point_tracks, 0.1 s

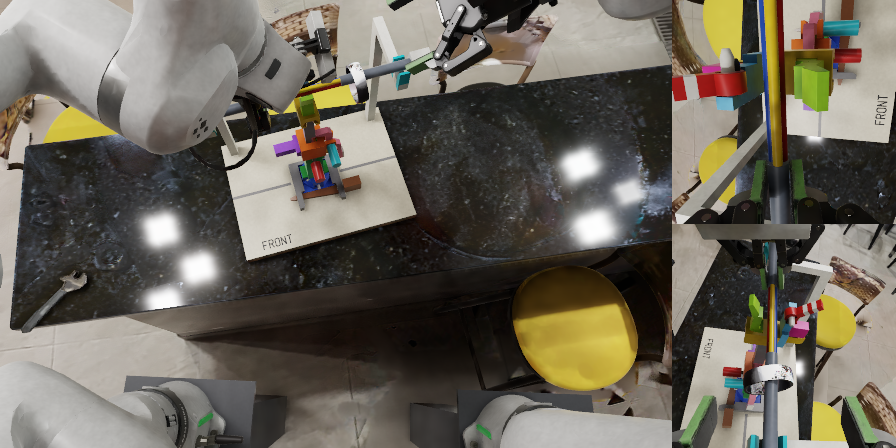R 85 -249 632, -81 27 53, -26 -96 9, 83. L -115 -176 684, 0 5 100, 28 96 -5, 15. Camera 917, -1 -32 -95
0: (486.8, -10.0, 0.569)
1: (410.0, 73.6, 0.627)
2: (388.9, 2.5, 0.637)
10: (240.1, 71.0, 0.564)
11: (259.9, 113.7, 0.683)
12: (253.5, 91.1, 0.685)

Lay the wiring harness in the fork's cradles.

0: (486.5, -8.8, 0.569)
1: (409.7, 74.4, 0.628)
2: (388.7, 3.6, 0.637)
10: (240.9, 76.2, 0.577)
11: (259.6, 113.3, 0.696)
12: (256.1, 100.5, 0.697)
